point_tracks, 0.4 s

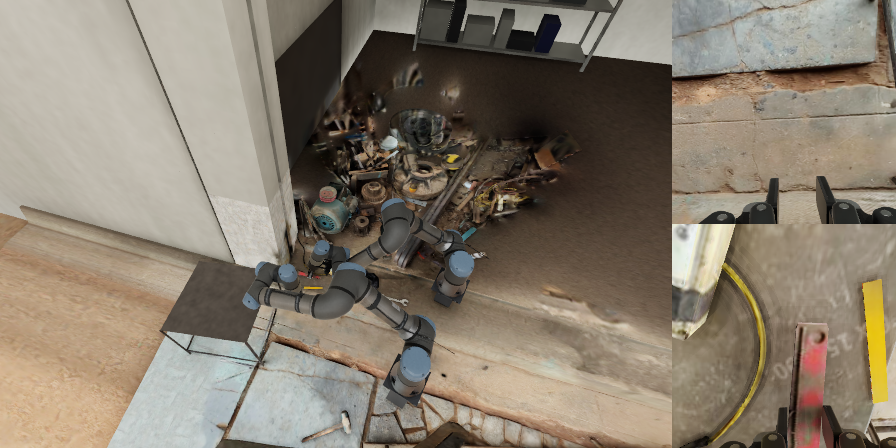R -154 294 1960, -27 57 78, -21 75 -63, 28. L -185 415 1686, 9 67 74, -93 -21 30, 29. Camera 1882, 0 -65 -76
0: (314.2, 264.3, 1.867)
1: (310.8, 270.7, 1.975)
2: (308.7, 277.5, 1.945)
10: (295.1, 294.1, 1.597)
11: (295.0, 304.9, 1.693)
12: (303.7, 307.7, 1.678)

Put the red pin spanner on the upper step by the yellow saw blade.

0: (311.8, 267.5, 1.868)
1: (308.0, 275.5, 1.968)
2: (307.0, 278.4, 1.956)
10: (295.1, 294.1, 1.597)
11: (295.0, 304.8, 1.693)
12: (303.8, 307.7, 1.678)
